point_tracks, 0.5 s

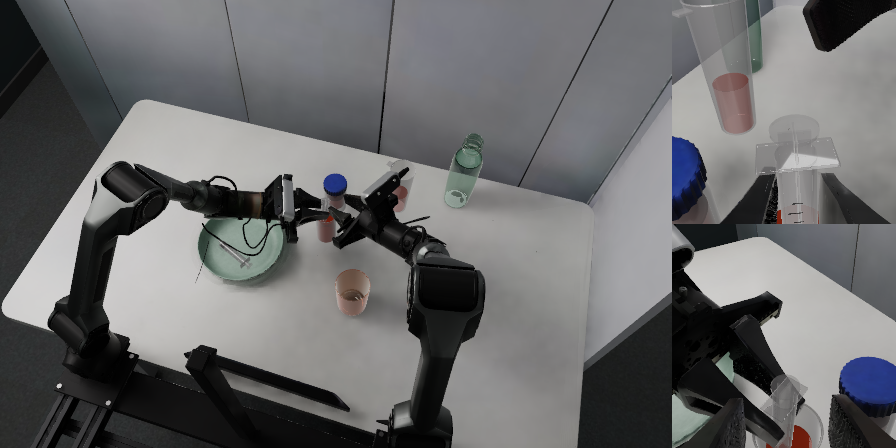R 12 -37 1134, -67 -40 62, 72 -55 42, 37. L -31 -31 1200, 95 6 32, 13 84 -53, 16. Camera 1119, 0 -52 -85
0: (384.6, 230.3, 1.060)
1: (331.6, 213.7, 1.122)
2: (351.8, 198.5, 1.147)
10: (266.9, 205.9, 1.162)
11: (322.8, 216.6, 1.191)
12: (320.9, 203.0, 1.210)

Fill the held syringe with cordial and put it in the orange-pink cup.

0: (385.4, 229.9, 1.060)
1: (332.4, 213.2, 1.122)
2: (352.4, 198.1, 1.146)
10: (267.4, 205.4, 1.159)
11: (323.3, 212.4, 1.190)
12: (322.3, 204.7, 1.201)
